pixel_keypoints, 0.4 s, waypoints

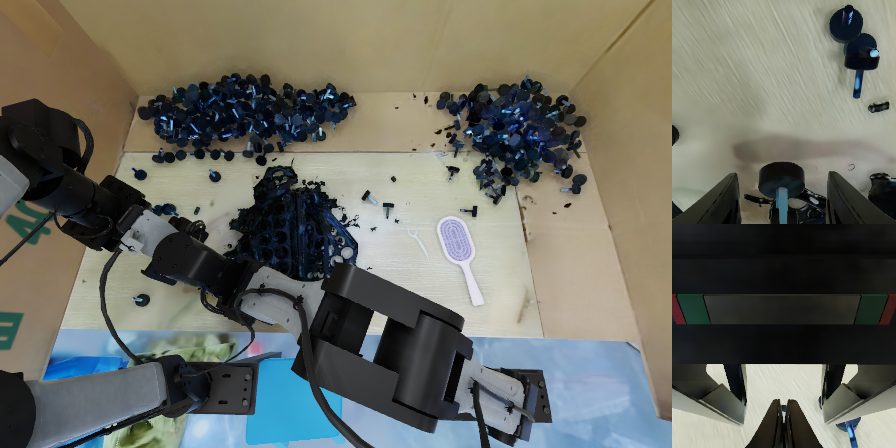R -326 16 524, -86 -35 36, 46 -84 29, 4. L -344 9 532, -2 32 95, 48 -83 29, 44. Camera 607, -1 -34 -94

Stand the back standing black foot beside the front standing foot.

R359556500307521501314507499 L257472514320488512294537508
